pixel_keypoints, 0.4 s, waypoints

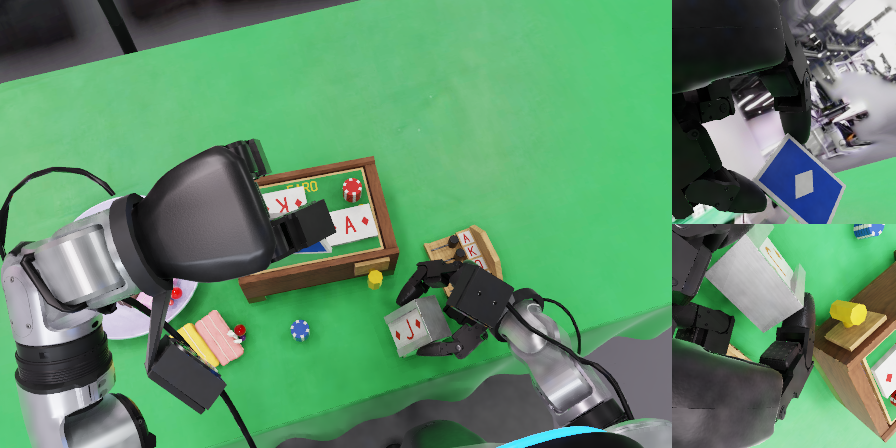R 95 119 719, -77 49 41, -29 -84 46, 54, tips 11 45 133, 11 109 128, -32 41 64. L -44 -4 477, 34 -21 92, -93 7 36, 44, tips 3 -58 124, 3 -111 132, -39 -44 57. Camera 771, 0 -40 -92

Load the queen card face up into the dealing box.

R673582511600676535585614521t500500500i500498500 L366550501419496497477489505i500499500
